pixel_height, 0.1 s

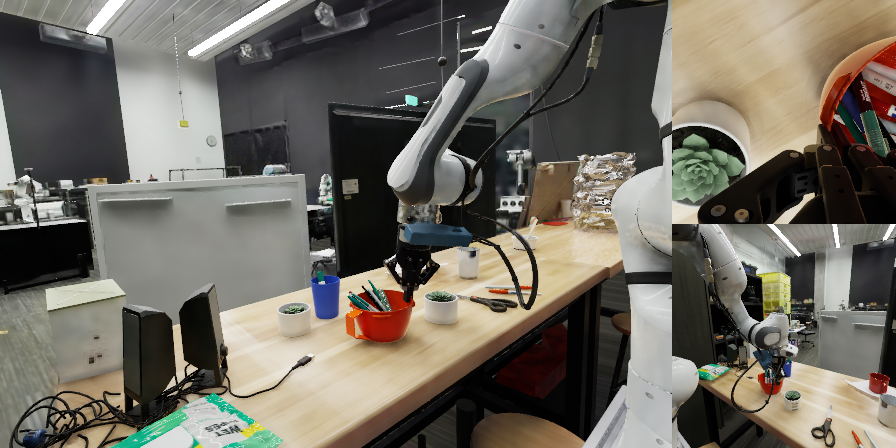R 151 271 743, -13 99 -1, -97 -13 -19, 5. Camera 351, -1 13 99, 100 5 0

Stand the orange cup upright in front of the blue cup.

R409299075499499499524
